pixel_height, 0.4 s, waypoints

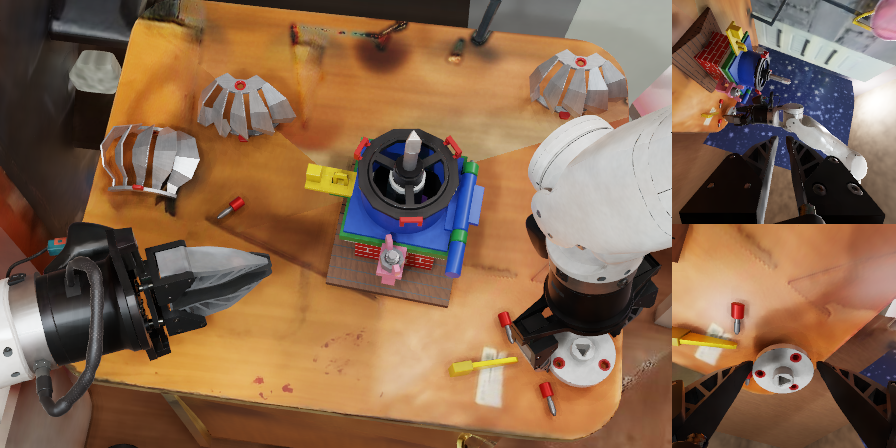R 240 898 246, 12 97 -22, 89 -1 46, 81. L -65 694 252, 96 3 29, -5 -96 28, 11. Camera 924, 0 92 39, 100 0 0

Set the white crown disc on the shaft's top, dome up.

R580350024500500500496 L253273230500500500499
